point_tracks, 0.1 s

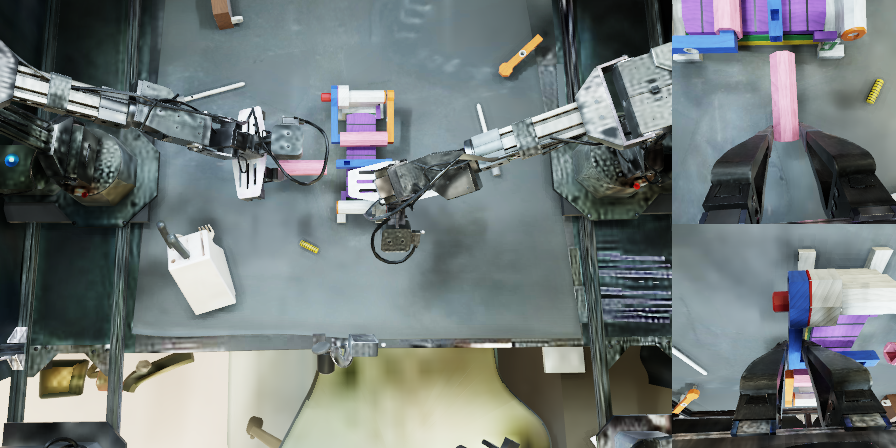R 95 -81 1000, 1 -7 100, -100 1 1, 12. L -96 -102 1006, 49 16 86, 1 98 -19, 24. Camera 1039, -1 -18 -98
0: (395.8, 177.8, 0.880)
1: (398.1, 178.4, 1.000)
2: (380.4, 178.7, 1.000)
10: (239.8, 148.8, 0.903)
11: (282.2, 179.1, 1.002)
12: (282.4, 155.5, 1.010)

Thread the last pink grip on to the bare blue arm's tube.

0: (395.8, 177.9, 0.880)
1: (394.9, 178.5, 1.000)
2: (383.6, 178.6, 1.000)
10: (241.1, 148.3, 0.902)
11: (284.4, 172.0, 1.002)
12: (284.5, 161.3, 1.005)
